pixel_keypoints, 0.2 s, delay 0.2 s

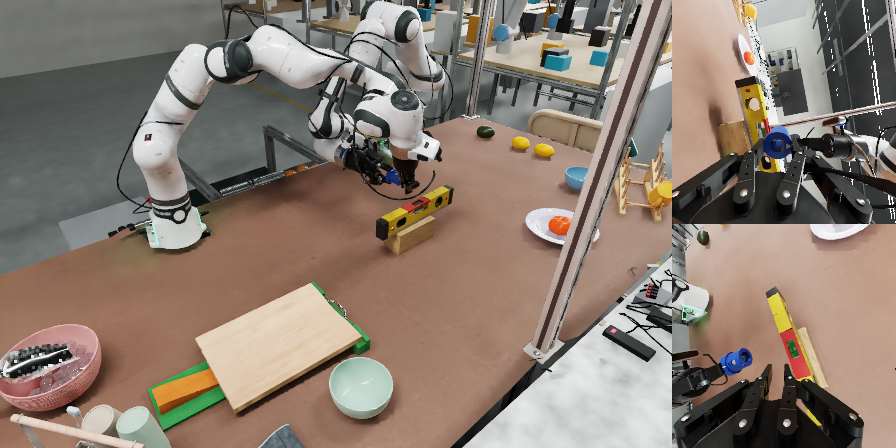R 217 -113 1371, 15 54 83, 35 76 -55, 23. L 177 -163 1481, 68 40 -61, -17 -73 -66, 48. Camera 857, -1 -84 -55

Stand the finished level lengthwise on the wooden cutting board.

R565416504566451500578463493 L541423516567437526569443511
